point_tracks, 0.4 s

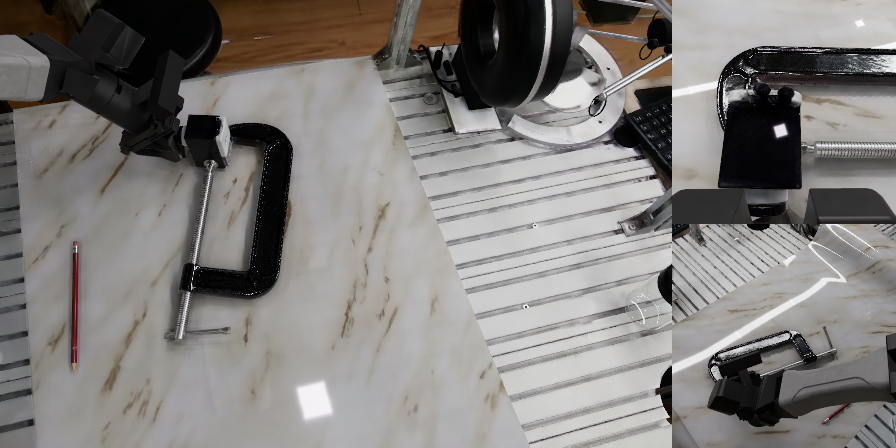R -254 -109 932, 63 38 68, -5 89 -45, 10. Camera 819, 7 -45 -89
0: (104.1, 115.6, 0.851)
1: (174.5, 146.1, 0.939)
2: (171.2, 162.1, 0.926)

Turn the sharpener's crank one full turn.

0: (102.1, 118.1, 0.843)
1: (171.0, 154.0, 0.930)
2: (167.8, 167.6, 0.917)
